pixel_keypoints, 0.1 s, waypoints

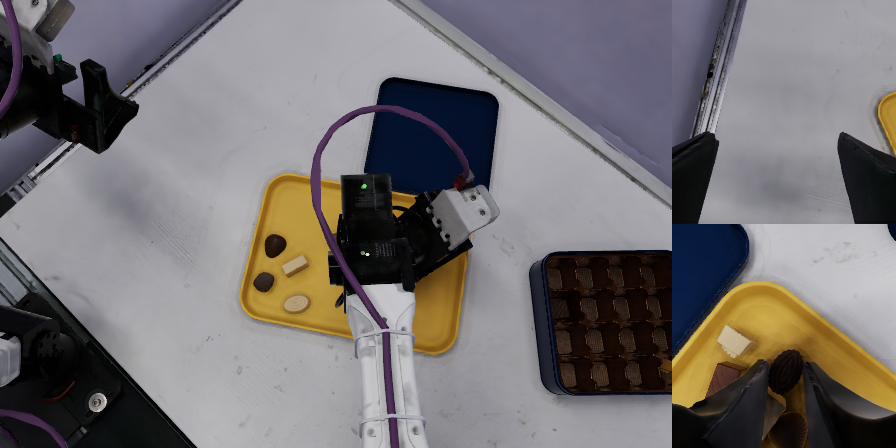R 142 26 750, 72 -14 68, 44 85 -29, 24. L -272 -157 613, 45 -56 69, 86 49 -16, 86. Camera 762, -2 -28 -96

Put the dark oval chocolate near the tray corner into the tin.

R547540435601499439613531443 L174367500302329499230266500
